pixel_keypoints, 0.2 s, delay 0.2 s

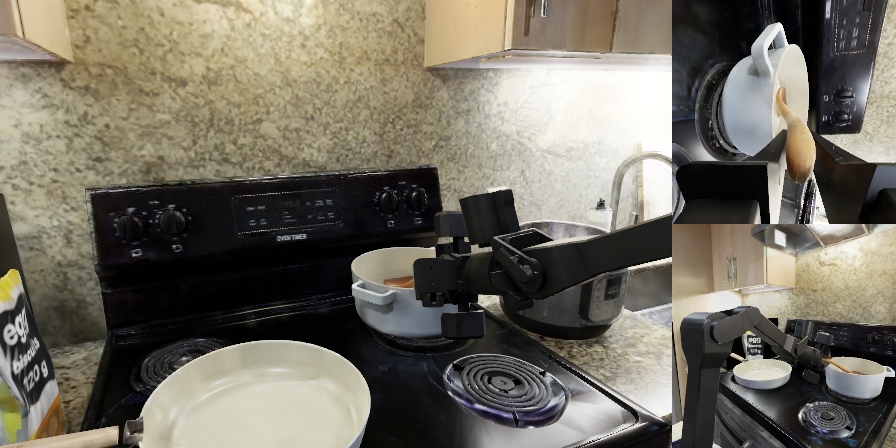R 169 83 705, -22 13 97, -4 -99 12, 14. Camera 417, -2 -97 -26

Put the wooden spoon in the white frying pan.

R648563467607570475605551472
